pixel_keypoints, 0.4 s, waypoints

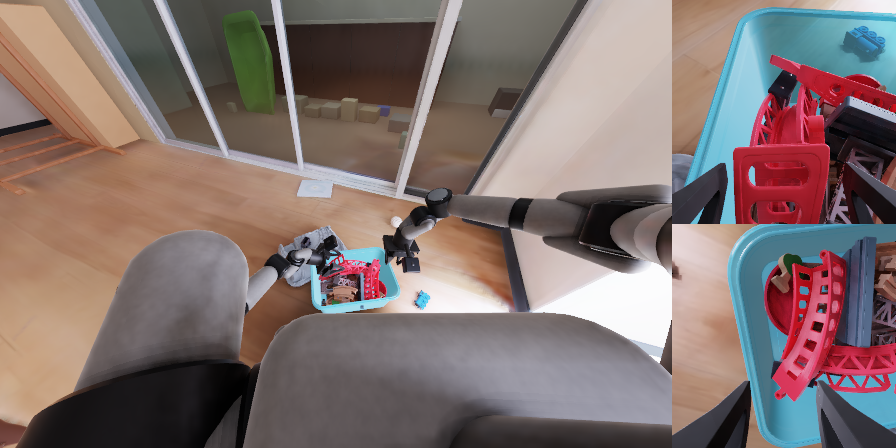R 192 128 640, -12 77 62, -99 -7 -10, 36. L 15 144 724, 85 23 47, 20 69 -69, 65. Base. Camera 772, -1 -70 -72

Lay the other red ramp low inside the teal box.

R569517498563557498550555499 L477549502506563523504549483 B500500500
